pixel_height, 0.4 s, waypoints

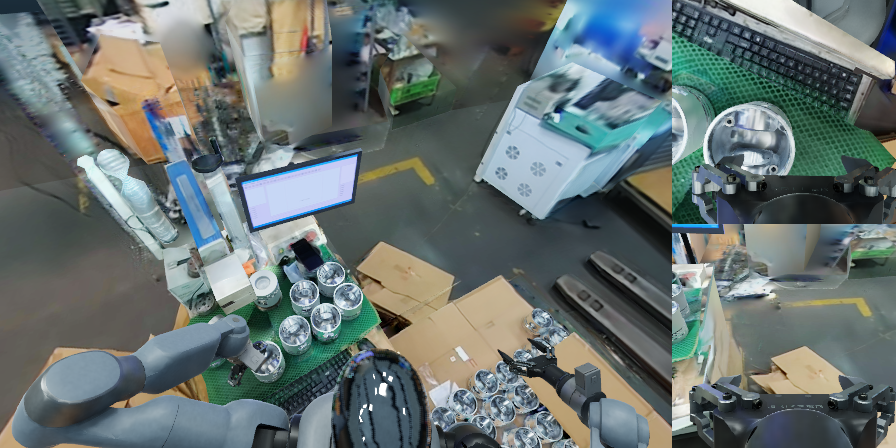R 526 978 327, -26 59 77, 95 1 31, 103. L -268 1108 291, 0 100 0, -56 0 -83, 103. Camera 1234, 0 78 63, 100 0 0

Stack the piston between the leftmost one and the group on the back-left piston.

L254370109500500500449
